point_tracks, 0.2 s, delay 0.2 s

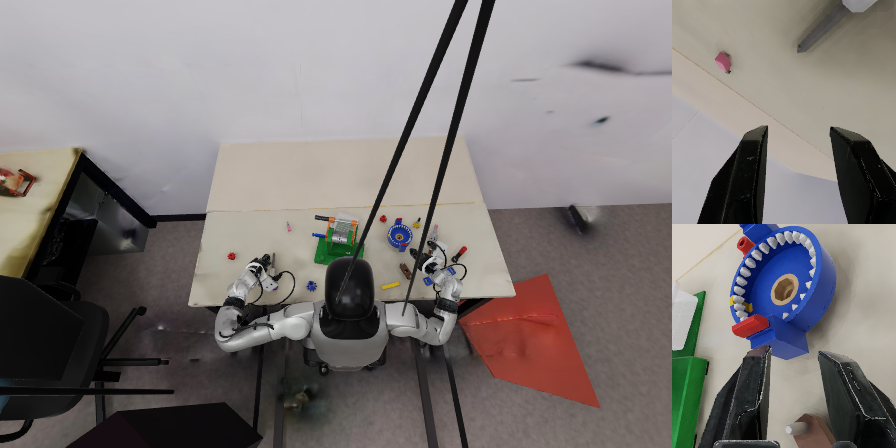R 293 105 1123, -33 -43 84, 81 33 48, 25. L -268 130 1118, 8 -30 95, -78 58 24, 31. Camera 1119, -1 -49 -87
0: (433.4, 269.7, 1.022)
1: (410.1, 250.2, 1.113)
2: (418.2, 253.6, 1.134)
10: (253.2, 273.5, 1.004)
11: (259.3, 262.6, 1.124)
12: (269.1, 255.2, 1.112)

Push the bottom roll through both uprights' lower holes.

0: (438.0, 269.8, 1.037)
1: (423.2, 252.9, 1.147)
2: (433.0, 257.1, 1.153)
10: (256.2, 283.1, 1.004)
11: (258.8, 270.8, 1.122)
12: (271.1, 266.9, 1.118)
